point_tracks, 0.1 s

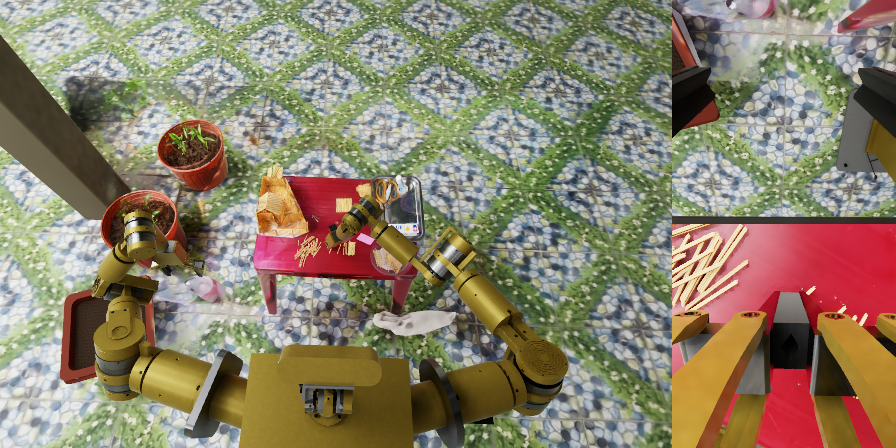R -13 80 1437, -16 22 96, 90 -38 23, 0. L -505 170 1265, -4 47 88, 100 3 3, 91. Camera 1323, 2 -47 -88
0: (337.6, 239.4, 1.321)
1: (330.2, 245.9, 1.435)
2: (334.9, 243.9, 1.439)
10: (173.9, 260.6, 1.159)
11: (202.7, 274.8, 1.266)
12: (169.5, 274.0, 1.263)

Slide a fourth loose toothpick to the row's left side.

0: (339.1, 239.3, 1.324)
1: (331.6, 245.9, 1.437)
2: (336.4, 243.9, 1.442)
